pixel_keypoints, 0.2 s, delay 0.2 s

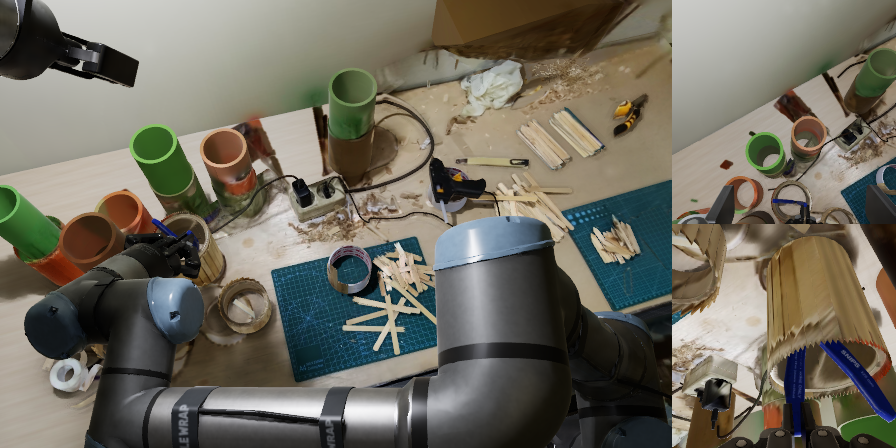R -254 28 910, 23 -30 93, -93 -35 11, 9. L -266 -170 591, 10 -5 99, 96 25 -8, 87. Camera 1010, 0 -43 -90

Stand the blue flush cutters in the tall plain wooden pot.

R318573522366539518344526520 L185221501303286501217253500
